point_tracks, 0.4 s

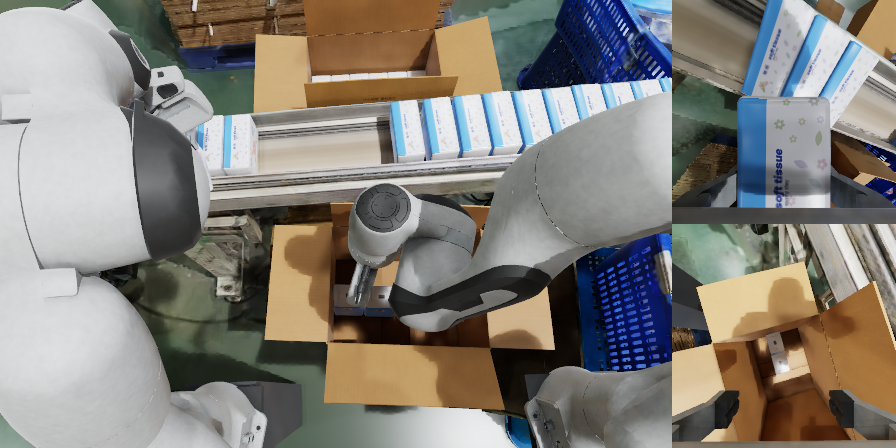R 65 65 843, 1 31 95, 30 -91 29, 77. L -301 -137 847, 32 61 72, 89 -46 0, 48. Camera 906, -3 -35 -94
0: (374.9, 241.3, 0.729)
1: (363.1, 282.6, 0.829)
2: (377.4, 235.0, 0.857)
10: (137.6, 100.7, 0.760)
11: (193.7, 143.9, 0.847)
12: (162.0, 160.2, 0.847)

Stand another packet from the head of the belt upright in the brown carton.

0: (356.3, 229.0, 0.698)
1: (340.1, 271.3, 0.799)
2: (360.5, 223.4, 0.826)
10: (158.9, 114.7, 0.764)
11: (215.7, 156.7, 0.841)
12: (187.0, 176.1, 0.837)
